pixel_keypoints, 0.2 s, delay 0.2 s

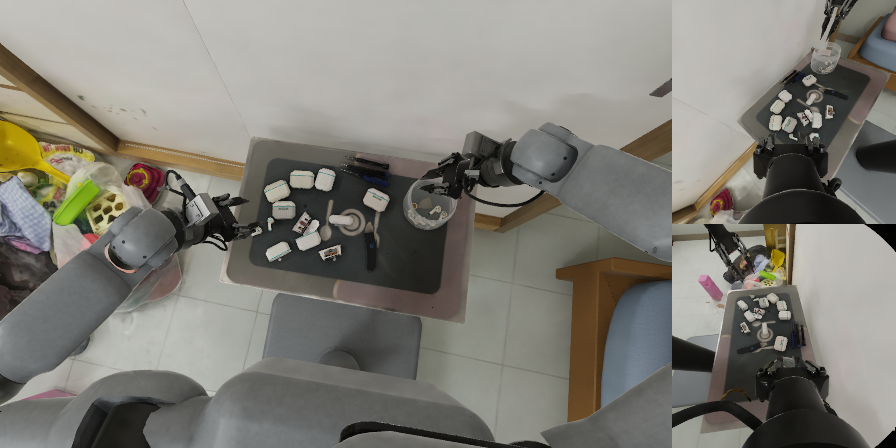R 190 -89 916, -47 7 88, 25 -95 21, 22. L -186 -26 928, 42 -16 89, 53 84 -10, 54. Camera 1023, 0 -21 -98

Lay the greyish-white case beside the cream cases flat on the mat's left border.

R635432494591457494594435493 L402469533436496533428455536
